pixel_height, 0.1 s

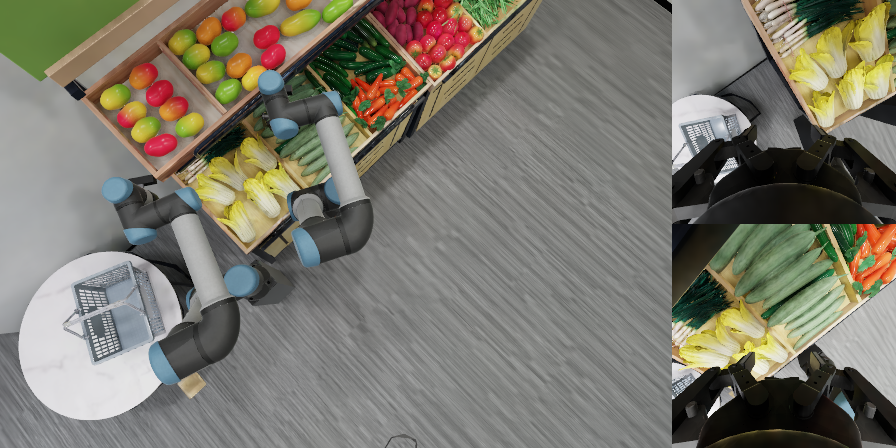R -189 1236 620, 2 100 -1, 100 -2 4, 85. L -617 1244 307, -1 100 4, 98 0 20, 85. Camera 1839, 0 98 20, 100 0 0

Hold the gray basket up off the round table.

R286128602 L143215561505466503500
